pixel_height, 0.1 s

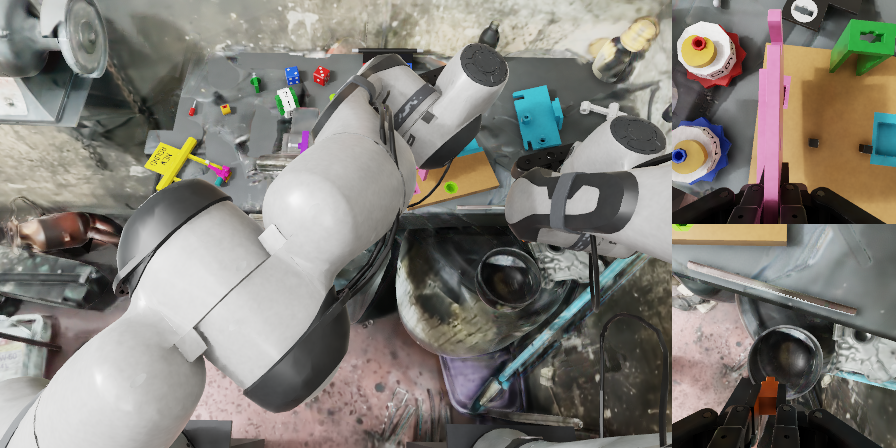R 385 848 339, 1 100 1, 96 -1 28, 17. L 172 829 508, -7 98 21, 93 -1 38, 9. Camera 922, 1 92 39, 100 -1 0

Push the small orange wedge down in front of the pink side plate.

R532235074500500500483 L413160078501506502491
